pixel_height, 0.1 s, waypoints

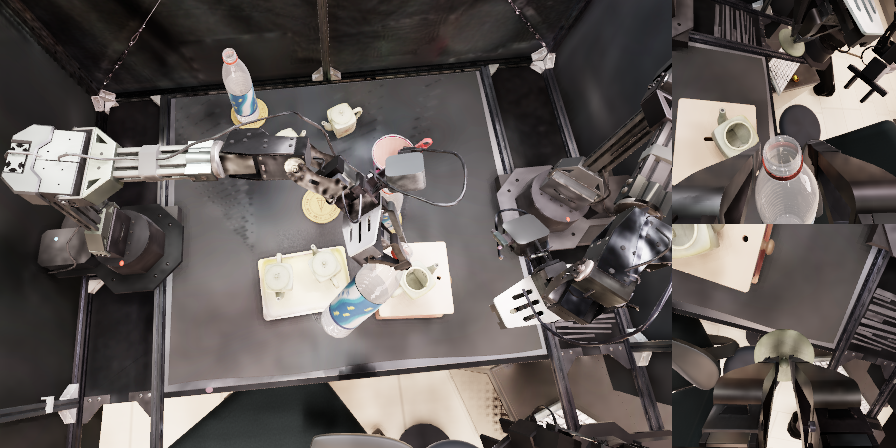R 284 659 68, 1 100 0, 93 -1 36, 7. L 92 598 141, 64 64 -42, -6 -51 -86, 35. Camera 933, -1 95 30, 100 1 0

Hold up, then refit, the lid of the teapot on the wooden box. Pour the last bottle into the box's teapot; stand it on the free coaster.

R464285267499502500493 L356213320513514496465
